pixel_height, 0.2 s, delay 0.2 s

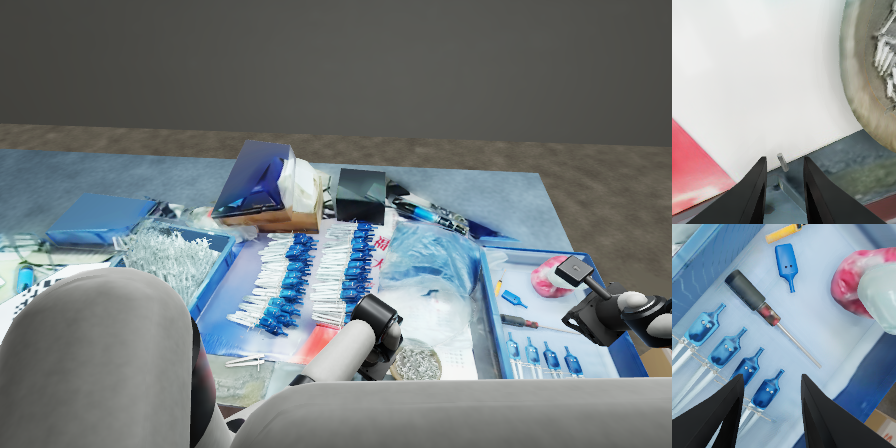R 441 612 314, -6 90 42, 83 -19 52, 38. L 34 750 269, 0 100 0, 79 0 -62, 23. Base. Camera 763, -3 73 69, 100 4 0

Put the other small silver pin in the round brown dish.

R575316151500500500501 L366369014500500500477 B500500500
